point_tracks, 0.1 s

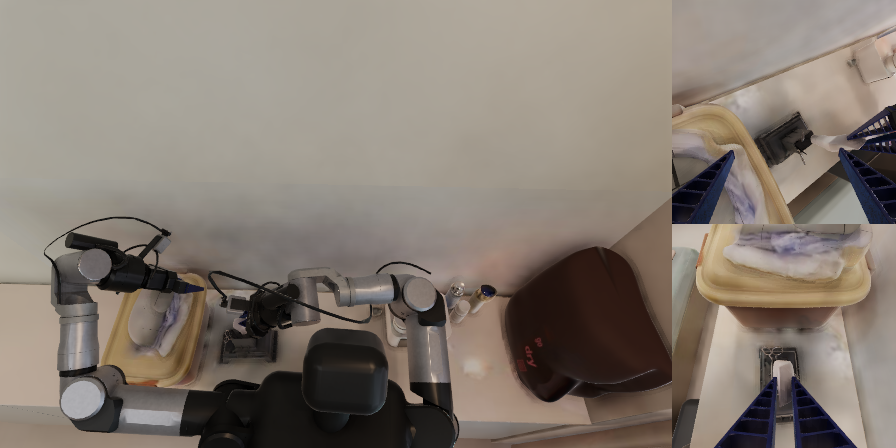R -261 266 1049, -71 35 61, 1 -86 51, 15. L -401 163 1038, 54 21 82, 81 14 -57, 103. Camera 1283, 0 -55 -84
0: (267.7, 311.1, 0.976)
1: (240.6, 326.4, 1.041)
2: (242.4, 313.8, 1.058)
10: (148.1, 279.6, 0.940)
11: (203.2, 289.0, 1.003)
12: (176.5, 278.7, 1.073)

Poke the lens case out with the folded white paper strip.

0: (268.5, 312.7, 0.986)
1: (241.9, 325.1, 1.054)
2: (242.9, 317.8, 1.065)
10: (148.0, 279.6, 0.940)
11: (203.1, 288.9, 1.003)
12: (176.4, 278.7, 1.073)
